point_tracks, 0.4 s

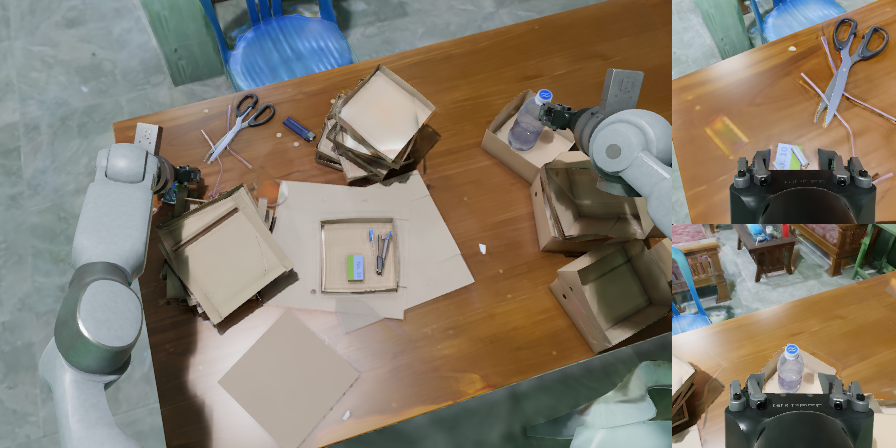R 395 -198 988, 10 -35 93, 99 12 -6, 65. L -331 -112 1248, 6 -10 99, 99 15 -4, 59. Camera 1106, 0 -41 -91
0: (585.6, 122.3, 0.876)
1: (539.3, 106.9, 0.990)
2: (589.0, 112.3, 0.985)
10: (165.2, 173.1, 1.128)
11: (202.3, 175.4, 1.246)
12: (167.1, 170.1, 1.249)

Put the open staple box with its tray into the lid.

0: (585.8, 122.4, 0.876)
1: (539.3, 107.0, 0.990)
2: (589.1, 112.3, 0.985)
10: (165.3, 174.9, 1.137)
11: (201.9, 177.3, 1.255)
12: (166.2, 171.6, 1.258)
